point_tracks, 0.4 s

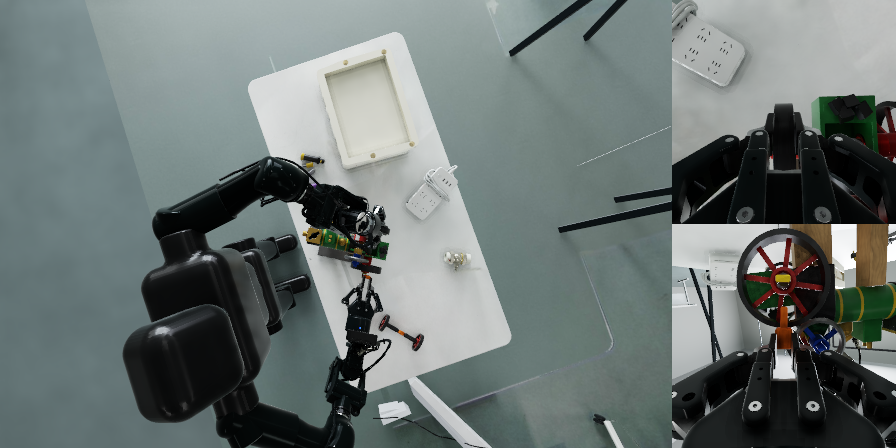R 97 179 1230, 21 -95 22, -97 -23 -9, 18. L 151 19 1253, 45 14 88, -24 97 -3, 21. Camera 1414, 0 -4 -100
0: (359.4, 319.3, 1.204)
1: (372.6, 282.2, 1.231)
2: (360.9, 279.5, 1.228)
10: (369.0, 224.9, 1.148)
11: (381.7, 236.1, 1.253)
12: (384.7, 223.8, 1.254)

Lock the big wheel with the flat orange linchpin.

0: (359.0, 318.1, 1.216)
1: (369.2, 280.7, 1.243)
2: (363.1, 279.4, 1.241)
10: (368.7, 225.5, 1.148)
11: (382.1, 233.7, 1.254)
12: (383.6, 227.7, 1.254)
